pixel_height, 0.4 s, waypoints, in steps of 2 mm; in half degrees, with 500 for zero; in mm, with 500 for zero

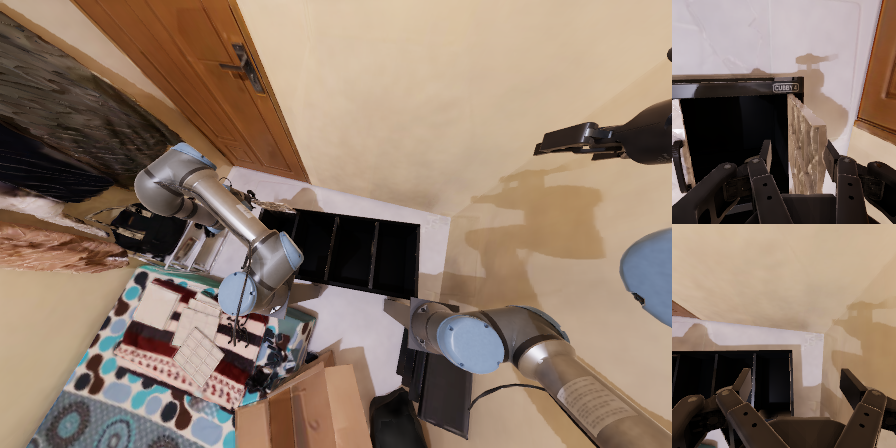R 391 322 238, 8 87 48, 98 1 -18, 88. L -651 1094 544, 3 97 22, 18 -23 96, 53. Camera 1598, -9 94 33, 100 10 0

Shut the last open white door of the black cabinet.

L254208248506500499499
